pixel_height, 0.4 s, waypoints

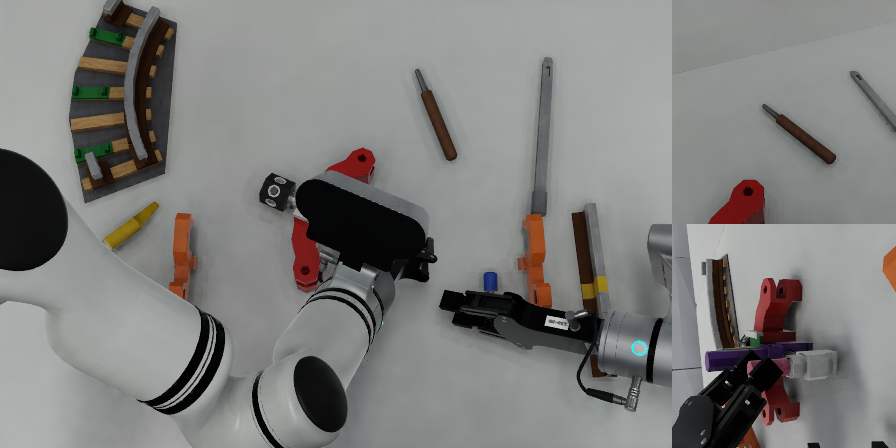R 124 741 190, -85 44 31, 41 90 -16, 35. L 65 711 265, 31 71 63, 90 -1 -43, 29. Camera 790, 0 93 35, 100 0 0

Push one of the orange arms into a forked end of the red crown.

R462311049500500500501 L391244106500500500501
